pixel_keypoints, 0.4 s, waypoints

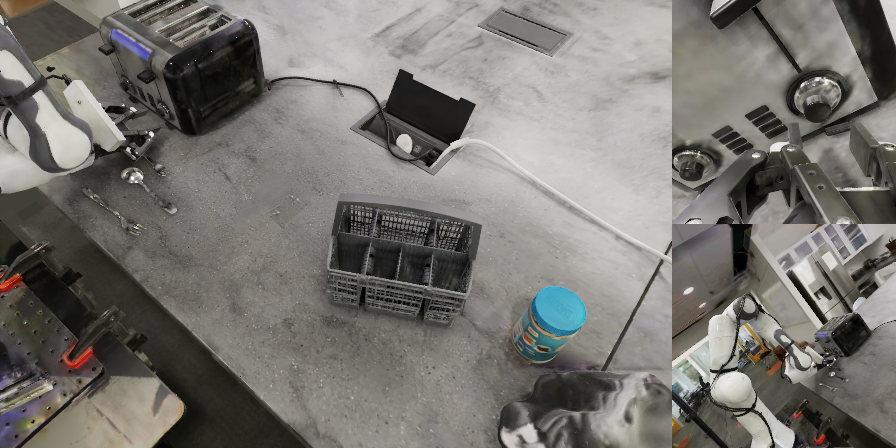R -409 -225 1058, 49 -43 76, 58 81 8, 41. Camera 750, 0 -60 -80

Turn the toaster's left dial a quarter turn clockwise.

R235331496285320509297339484
